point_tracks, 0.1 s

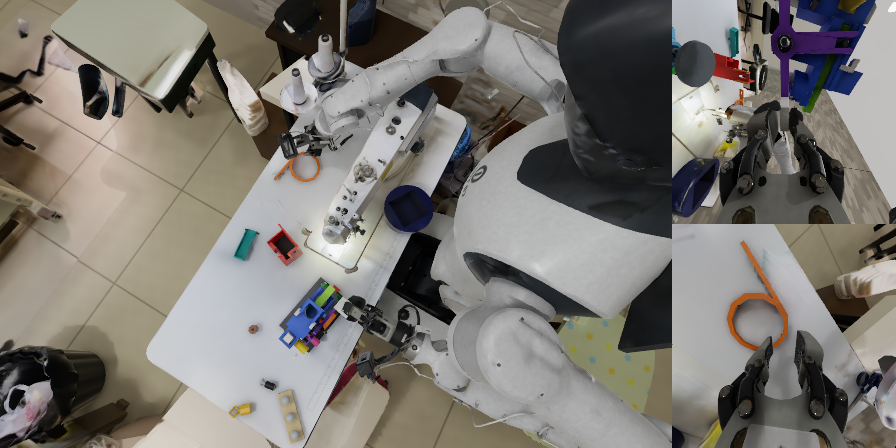R -101 -244 1039, -47 19 86, -34 -94 3, 31. L 29 192 743, -88 -43 19, -18 -6 -98, 11. Camera 1017, 0 -24 -97
0: (320.5, 132.6, 0.935)
1: (307.5, 156.2, 1.038)
2: (302.2, 141.5, 1.040)
10: (395.9, 332.6, 0.720)
11: (347.4, 308.3, 0.728)
12: (349.3, 305.8, 0.758)

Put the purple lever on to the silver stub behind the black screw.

0: (320.5, 132.5, 0.935)
1: (307.5, 156.3, 1.038)
2: (302.1, 141.3, 1.040)
10: (394.5, 331.2, 0.721)
11: (346.4, 306.4, 0.734)
12: (347.7, 304.8, 0.753)
